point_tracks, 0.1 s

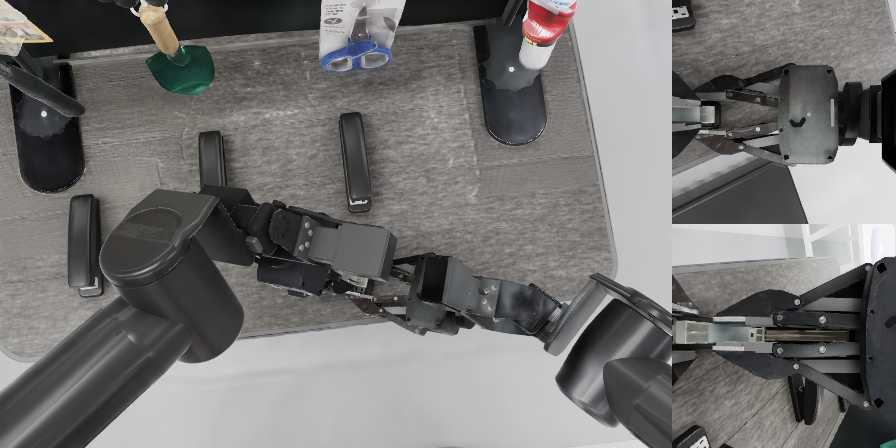R 32 70 926, -85 -11 51, 23 -96 18, 29. L 6 54 880, 46 28 84, -24 95 -18, 12. Camera 942, 0 -19 -98
0: (457.8, 299.3, 0.864)
1: (358.3, 303.6, 0.921)
2: (367.7, 263.4, 0.930)
10: (286.7, 245.1, 0.779)
11: (338.4, 286.0, 0.877)
12: (345.1, 258.9, 0.883)

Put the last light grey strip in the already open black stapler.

0: (457.7, 299.4, 0.864)
1: (361.1, 291.6, 0.924)
2: (364.9, 275.2, 0.928)
10: (287.4, 247.3, 0.784)
11: (340.5, 282.9, 0.883)
12: (344.9, 265.8, 0.887)
